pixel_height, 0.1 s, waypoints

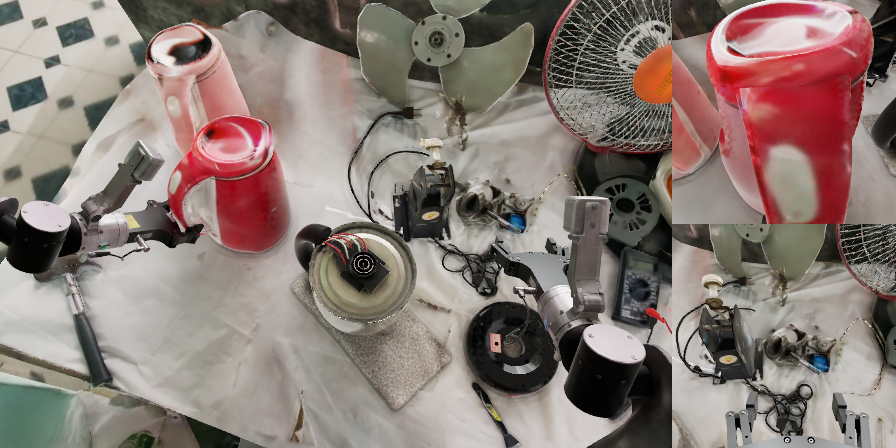R 283 691 287, 2 59 81, 100 2 -4, 71. L -258 785 373, 53 72 45, 65 0 -76, 37. Camera 901, 0 91 42, 100 0 0

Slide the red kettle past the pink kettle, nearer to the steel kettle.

L199209126501501499463
